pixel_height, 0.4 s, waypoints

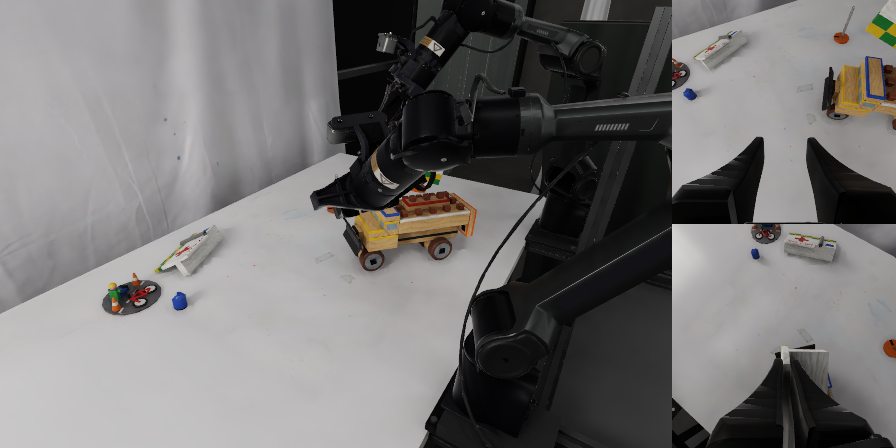R 81 179 731, -59 80 -9, -4 8 100, 5. L 23 258 542, -32 68 66, 90 -1 45, 35. Camera 497, 0 47 88, 100 0 0

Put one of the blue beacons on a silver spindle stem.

R430201186511473474495 L352206240500500500501
